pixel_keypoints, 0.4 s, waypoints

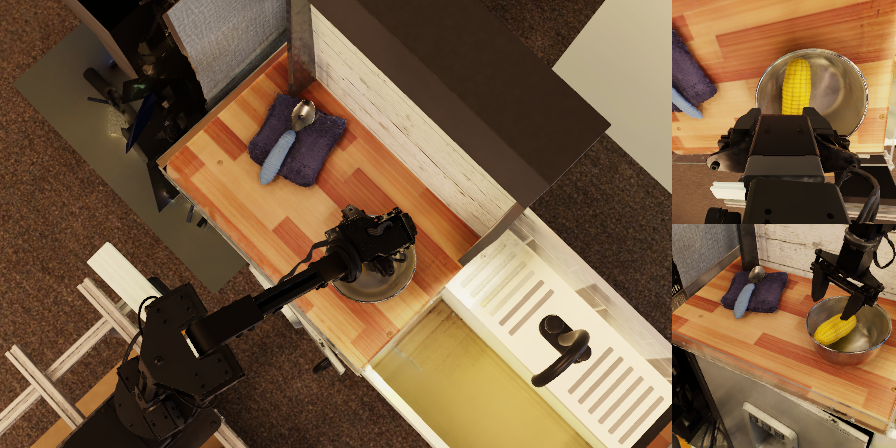R 29 25 1101, -20 9 98, 53 84 4, 44. Camera 1163, 0 -18 -98

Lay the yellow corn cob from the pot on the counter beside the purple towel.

R550529508512506508540573507
